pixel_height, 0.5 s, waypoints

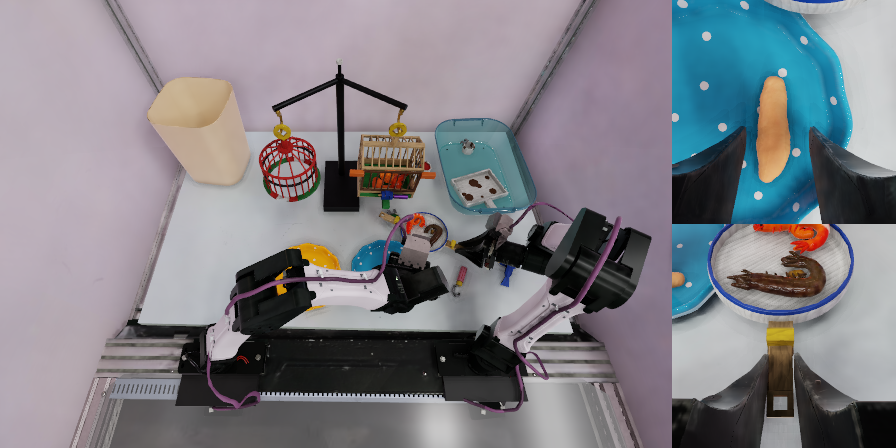R 313 793 395, -84 26 48, 50 0 87, 17. L 154 813 318, 26 69 68, 94 -2 -34, 45. Camera 849, -2 86 51, 100 3 0

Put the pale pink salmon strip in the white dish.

R461247057500500500483 L402278028498501502501
